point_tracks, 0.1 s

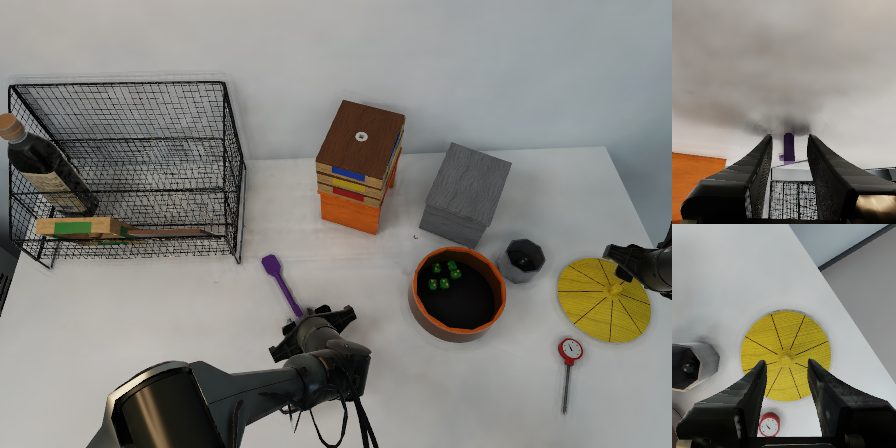R 476 81 739, 17 19 97, 89 40 -23, 40. L -58 165 798, -32 -10 94, -87 42 -26, 32. Camera 792, 0 -50 -87
0: (677.4, 267.4, 0.623)
1: (617.1, 266.9, 0.746)
2: (656.4, 283.0, 0.732)
10: (323.0, 344.3, 0.685)
11: (288.7, 327.7, 0.792)
12: (315.5, 313.5, 0.805)

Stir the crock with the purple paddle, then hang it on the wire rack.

0: (677.2, 267.2, 0.623)
1: (617.1, 266.9, 0.746)
2: (656.2, 282.9, 0.732)
10: (323.1, 344.4, 0.685)
11: (289.2, 327.6, 0.792)
12: (315.3, 313.7, 0.805)
